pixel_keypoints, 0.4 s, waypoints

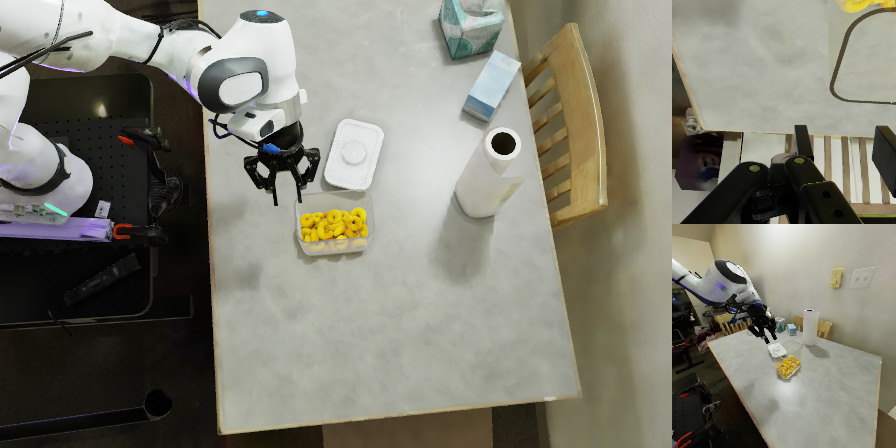R -90 -51 1196, 7 77 63, 99 -13 5, 40. Camera 1379, 0 -25 -97

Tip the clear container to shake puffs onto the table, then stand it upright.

R452397526441480523475475522
